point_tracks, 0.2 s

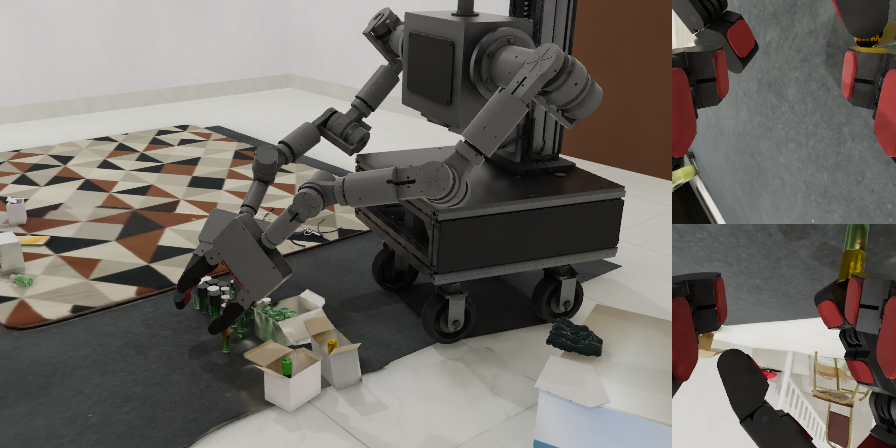R -330 208 1882, -28 77 -57, 96 23 -15, 106. L -329 200 1845, -60 55 58, 59 80 -14, 106. Camera 947, 0 -94 -34
0: (221.3, 268.7, 1.950)
1: (180.3, 301.1, 1.891)
2: (227.4, 313.7, 1.872)
10: (226.9, 281.0, 1.775)
11: (216.1, 326.7, 1.836)
12: (187.1, 284.9, 1.854)

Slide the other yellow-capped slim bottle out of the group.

0: (222.1, 268.0, 1.951)
1: (181.1, 300.5, 1.893)
2: (228.1, 313.0, 1.873)
10: (226.7, 280.9, 1.775)
11: (215.7, 326.6, 1.835)
12: (186.8, 284.8, 1.853)
